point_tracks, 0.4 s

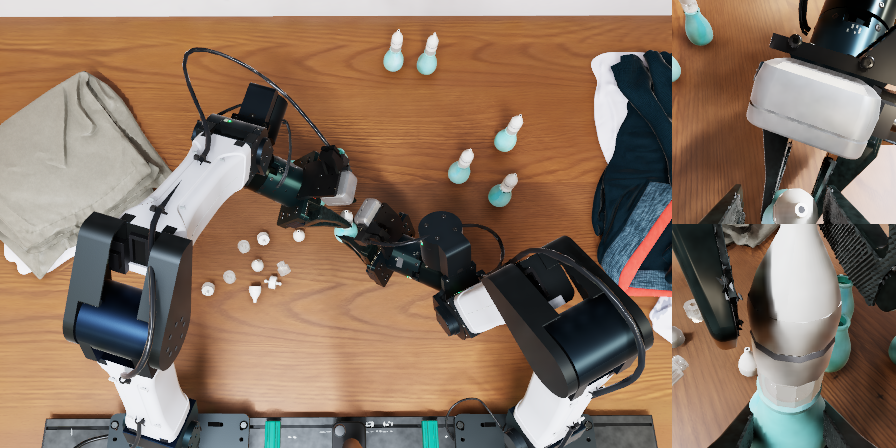R 19 12 888, -80 -33 50, 52 -80 29, 26. L 14 -19 827, 80 36 49, -19 92 -36, 38. Camera 908, 1 -33 -94
0: (414.6, 259.3, 0.828)
1: (340.6, 243.5, 0.881)
2: (355.8, 219.7, 0.895)
10: (275.9, 179.0, 0.768)
11: (341.7, 229.7, 0.816)
12: (349.0, 193.4, 0.837)

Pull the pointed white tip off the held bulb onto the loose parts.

0: (414.1, 258.8, 0.828)
1: (341.7, 240.0, 0.881)
2: (353.6, 221.3, 0.892)
10: (273.6, 182.0, 0.759)
11: (340.5, 231.8, 0.809)
12: (347.8, 194.6, 0.829)
